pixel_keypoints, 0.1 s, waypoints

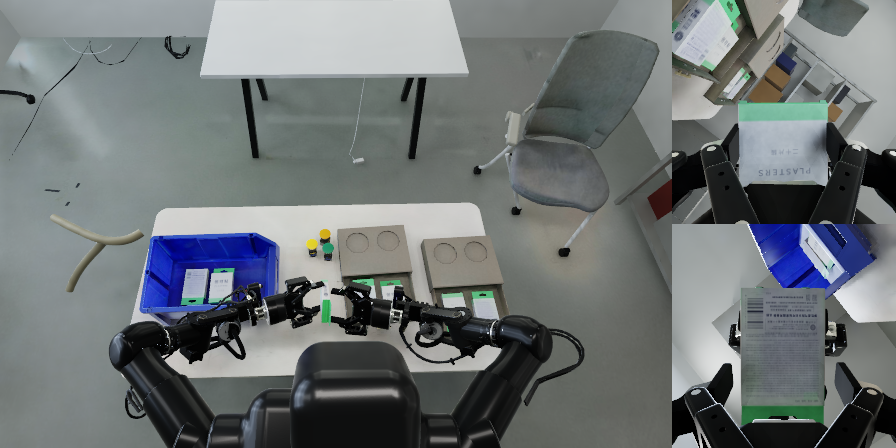R -15 217 1048, -97 -12 20, -4 92 38, 87. L -36 199 1086, 92 -20 34, -5 -92 -39, 72. Camera 1275, 1 -49 -87

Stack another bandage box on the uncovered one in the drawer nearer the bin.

R535631502491596504490642501 L446624500486587501488625498
